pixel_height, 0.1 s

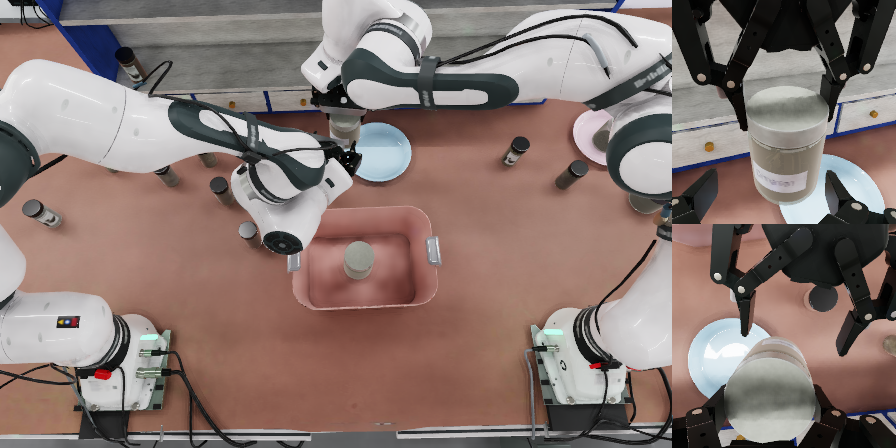R 16 811 563, 0 100 1, -100 0 9, 71. L -7 844 522, 26 43 86, 96 -1 -28, 89. Camera 1045, -1 94 35, 100 1 0

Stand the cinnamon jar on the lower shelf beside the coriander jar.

R345116234500500500460 L344133183498502502500
